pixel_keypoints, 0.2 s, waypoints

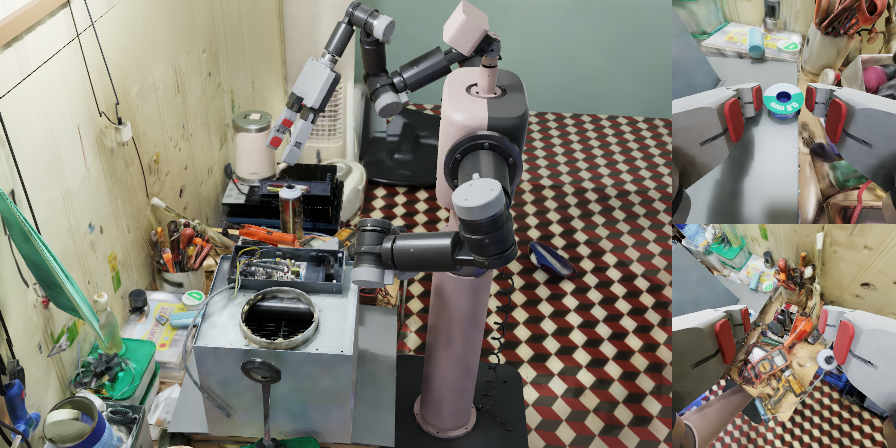R -152 -192 1960, -48 86 20, -38 -41 83, 106. L -204 199 1927, -83 42 35, 2 -61 79, 69. Camera 1344, 0 -83 -56

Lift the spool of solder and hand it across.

R465335500452406500437383500 L460586500426594502422631499
